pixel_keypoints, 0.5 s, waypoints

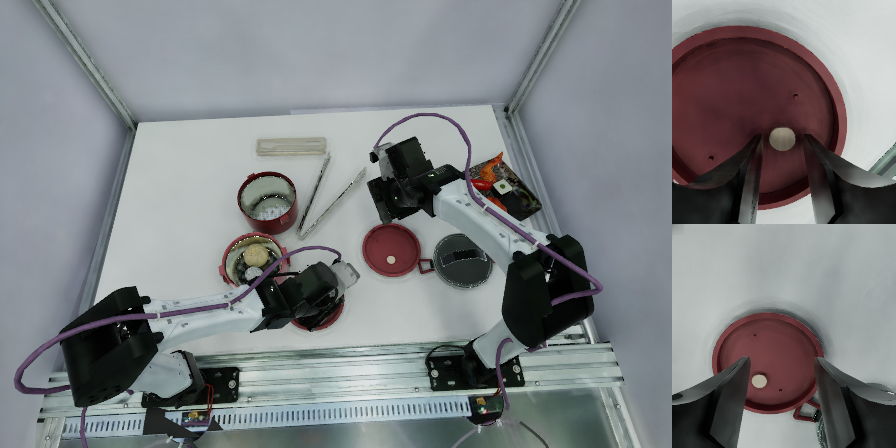R 131 -31 881, -22 1 98, 90 -40 20, 54. L -41 197 866, 40 14 91, 61 70 -38, 34. Camera 876, -1 -47 -88

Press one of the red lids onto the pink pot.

R577476500541490499570470501 L456632498484633506479622492
